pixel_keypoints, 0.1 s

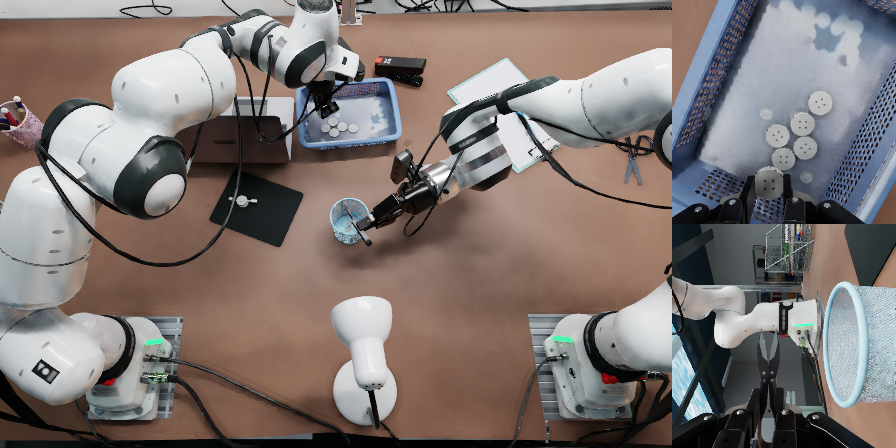R 59 5 920, -87 47 -14, 2 32 95, 17. L -38 -301 1109, 1 32 95, 53 80 -28, 27. Camera 1028, -2 -32 -95

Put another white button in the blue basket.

R572466500527500504526506497 L484287520488333521484325514
